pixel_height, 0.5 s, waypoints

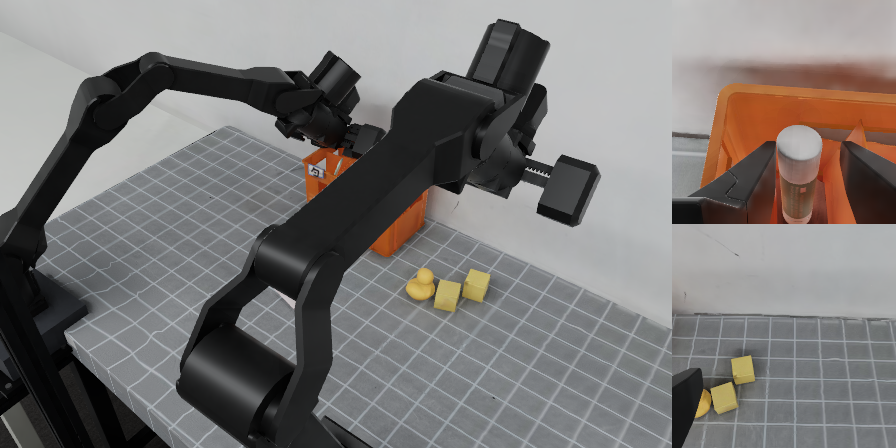R 201 404 570, 48 65 59, 79 -3 -61, 86. L 28 609 975, 45 69 57, 81 -4 -58, 27. Camera 737, 0 63 77, 100 0 0

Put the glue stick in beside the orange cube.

R508196295497497503491 L339133158500501500505
